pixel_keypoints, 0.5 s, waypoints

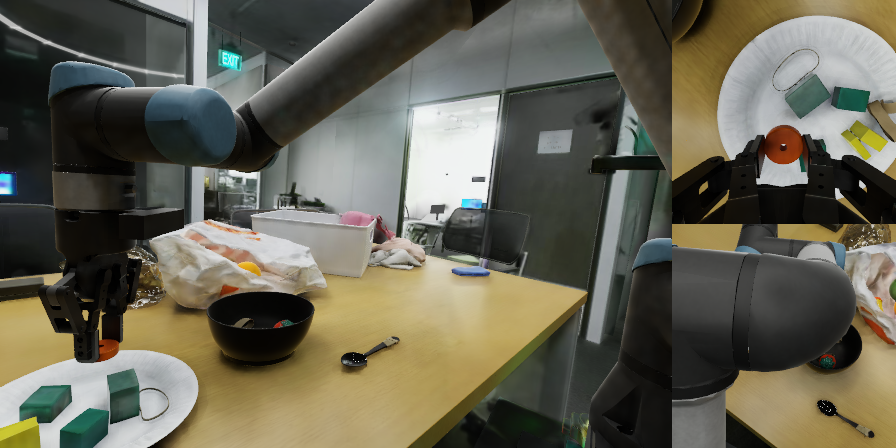R -281 136 391, -6 99 12, 1 12 -99, 33. Camera 276, 7 -99 -12

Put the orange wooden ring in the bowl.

R415468808416575751409581850
